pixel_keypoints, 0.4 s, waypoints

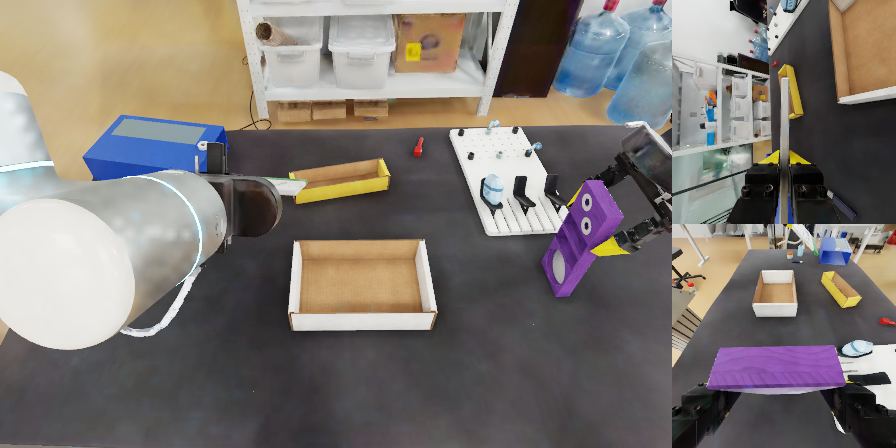R 362 4 616, -54 57 62, 0 -74 67, 82. L -143 -51 624, 8 -23 97, -5 97 23, 8. Camera 595, -1 -67 -75

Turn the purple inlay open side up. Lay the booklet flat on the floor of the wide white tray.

R805406471767548495737463499 L495555383500520404500499406
